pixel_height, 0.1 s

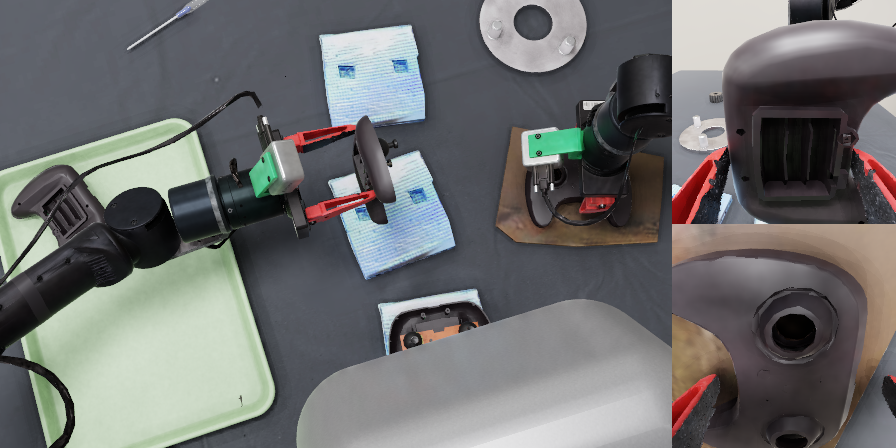R 303 969 286, 0 100 0, 0 0 100, 88. L 22 842 255, 96 0 29, 29 0 -96, 65. Camera 1002, 0 98 22, 100 0 0

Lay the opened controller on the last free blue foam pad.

R591166055499499501500 L356164160500500500460
